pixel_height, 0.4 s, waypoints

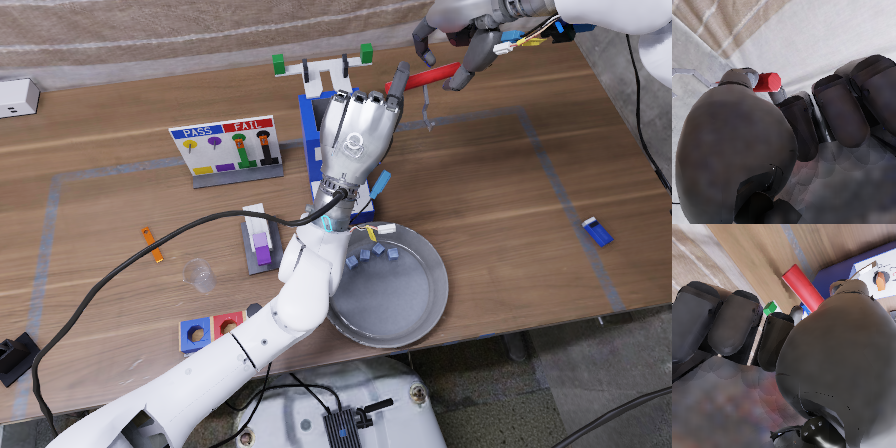R 147 444 467, -8 100 1, 37 4 -93, 37, tips -13 -144 236, -10 -186 235, 4 -143 136, 26 -145 127, 36 -153 115. L 88 452 450, 30 23 93, -10 -96 27, 16, tips -44 157 221, -45 180 223, -16 144 127, 5 147 123, 21 152 116. Camera 763, 0 89 46, 100 0 0

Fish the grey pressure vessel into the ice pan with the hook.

R421069326503488466503t500500500i500500500 L399093299510491503484t500499500i500501500
